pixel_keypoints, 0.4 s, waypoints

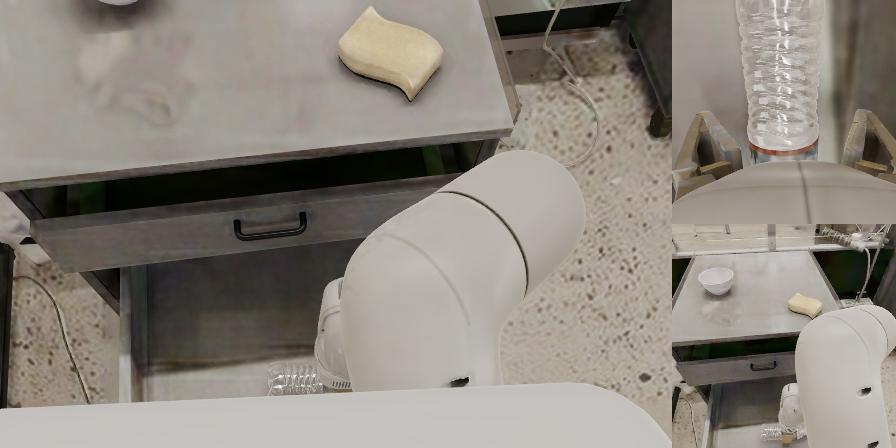R -3 244 1091, -12 43 89, 0 -90 43, 112. Camera 665, 0 -43 -90

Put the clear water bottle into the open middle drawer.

R514673414504777421503640426
